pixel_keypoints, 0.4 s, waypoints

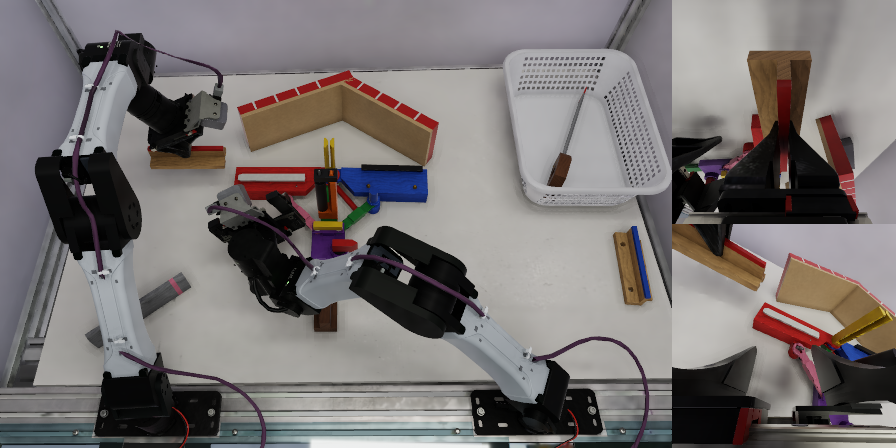R -136 -33 1028, -20 -78 59, 89 -40 -22, 88. L -280 -140 1039, 46 37 81, -3 -90 43, 8. Camera 929, -3 -50 -87

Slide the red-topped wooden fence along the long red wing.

R436552500403491499453455500 L313362523361408513360420515
